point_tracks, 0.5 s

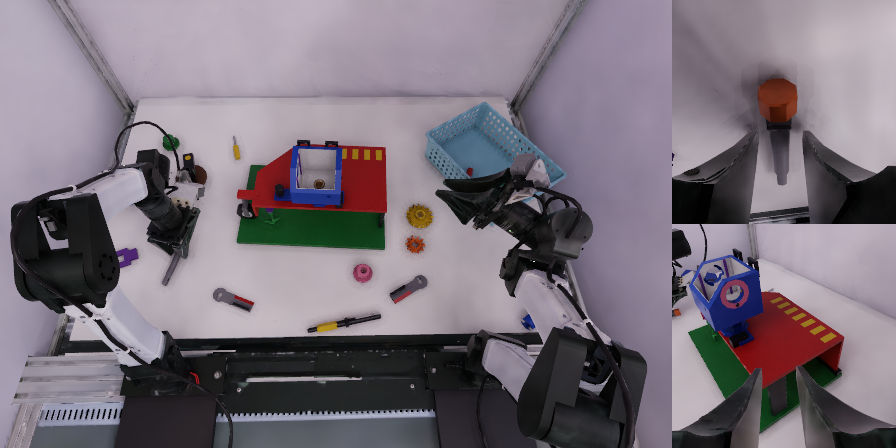R 209 -67 697, -79 -59 16, 60 -70 39, 25. L -372 61 889, 3 45 89, 97 21 -14, 30. Camera 837, 1 -47 -88
0: (505.0, 226.0, 0.678)
1: (443.1, 195.9, 0.689)
2: (454.7, 179.8, 0.706)
10: (155.2, 227.2, 0.782)
11: (188.1, 252.1, 0.886)
12: (168.6, 247.4, 0.893)

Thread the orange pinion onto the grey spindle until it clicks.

0: (504.9, 226.0, 0.679)
1: (443.1, 195.8, 0.689)
2: (454.7, 179.8, 0.706)
10: (154.6, 226.1, 0.780)
11: (181.7, 249.8, 0.886)
12: (174.0, 247.9, 0.888)
